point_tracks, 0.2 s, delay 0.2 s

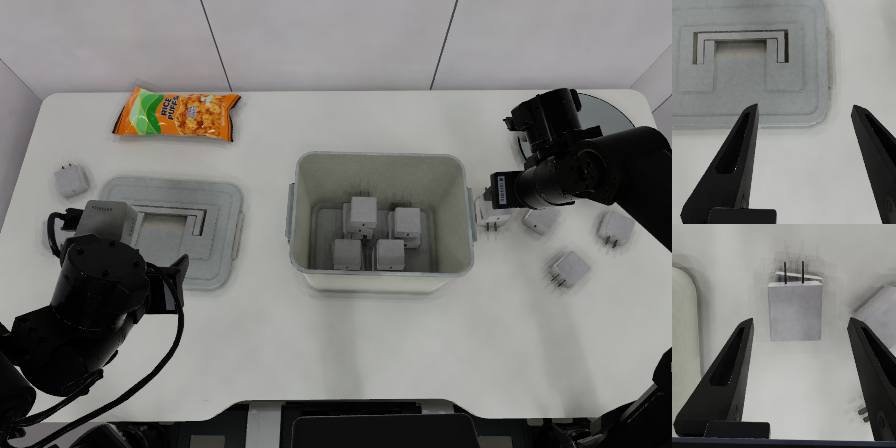R 266 -45 649, -2 4 100, 100 -6 2, 60. L -219 43 523, 4 -37 93, 100 6 -2, 61. Camera 673, 0 -38 -92
0: (550.5, 184.1, 0.529)
1: (483.5, 196.5, 0.648)
2: (535.0, 193.4, 0.650)
10: (105.8, 314.0, 0.412)
11: (191.0, 260.8, 0.522)
12: (126.6, 256.7, 0.524)

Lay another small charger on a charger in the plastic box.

0: (540.3, 189.3, 0.552)
1: (476.7, 200.4, 0.671)
2: (526.8, 196.6, 0.673)
10: (105.8, 314.0, 0.412)
11: (191.2, 260.9, 0.522)
12: (126.4, 256.6, 0.524)
